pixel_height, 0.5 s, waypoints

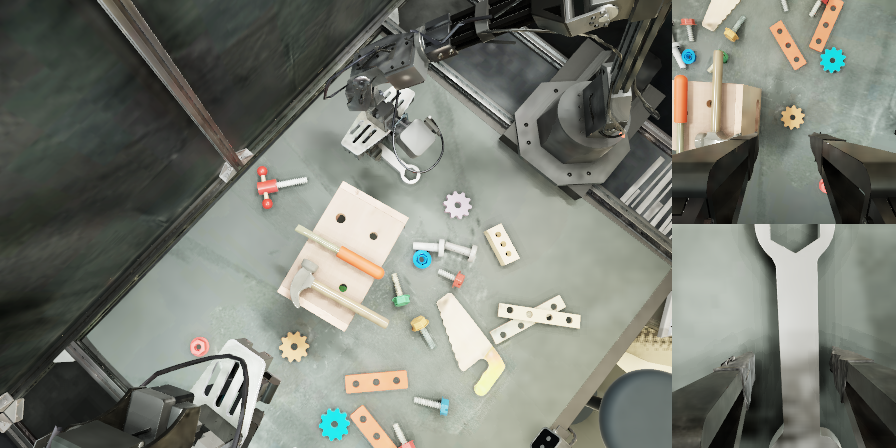R 94 791 291, 25 94 -23, -67 0 -74, 39. L -78 501 -104, 37 93 -3, -44 14 -89, 34. Camera 807, 0 98 18, 100 0 0

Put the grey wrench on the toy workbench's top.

R385152010500499500461 L265398306500500500501
